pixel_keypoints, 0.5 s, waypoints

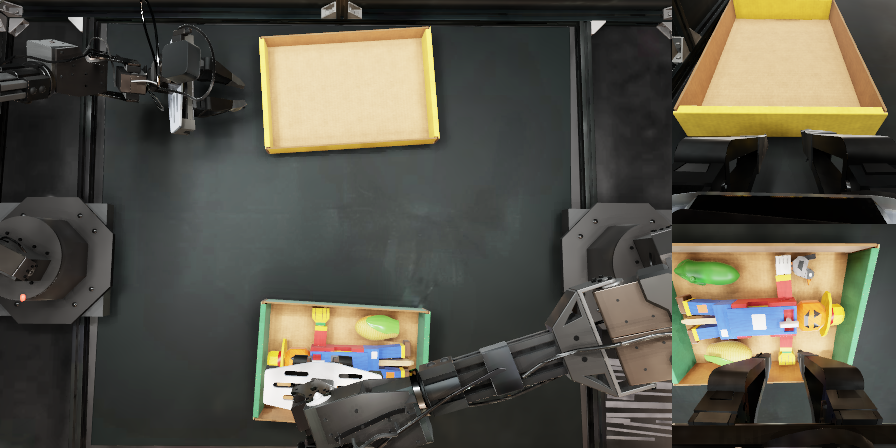R -20 201 726, -3 2 100, -100 -7 -3, 26. L -161 -214 819, 86 -1 51, 6 99 -8, 24. Camera 847, 0 -7 -100

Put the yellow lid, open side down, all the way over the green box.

R522694506517654506490648496 L328293500404324500403289500
